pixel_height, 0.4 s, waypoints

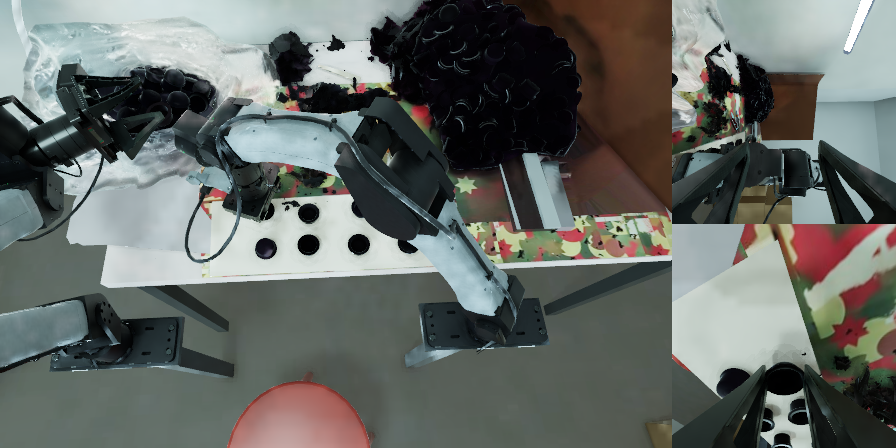R -144 687 326, -1 100 0, 30 0 95, 39. L -282 472 395, 84 0 55, 0 -100 1, 73. Camera 719, 0 92 39, 100 0 0

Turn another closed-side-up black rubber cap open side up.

R268215017497502494496 L144103245498500500501
